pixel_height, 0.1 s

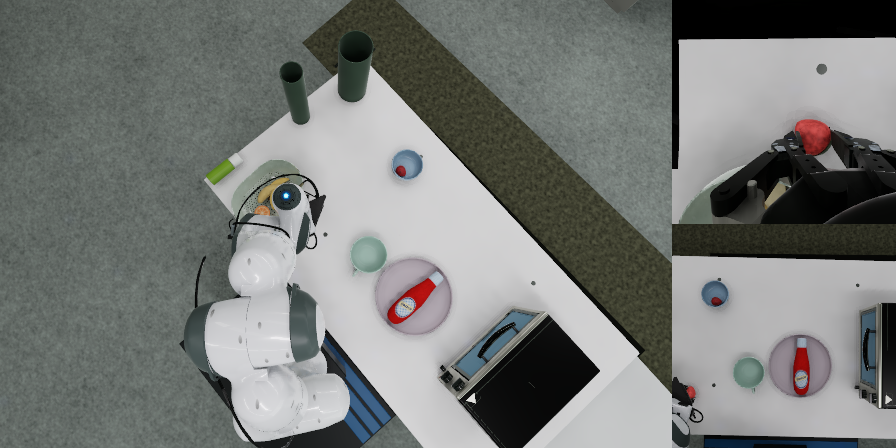R -115 1278 177, 0 100 0, -36 0 -93, 42. Camera 1299, 0 99 13, 100 0 0

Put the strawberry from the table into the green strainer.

R302220024500500500460
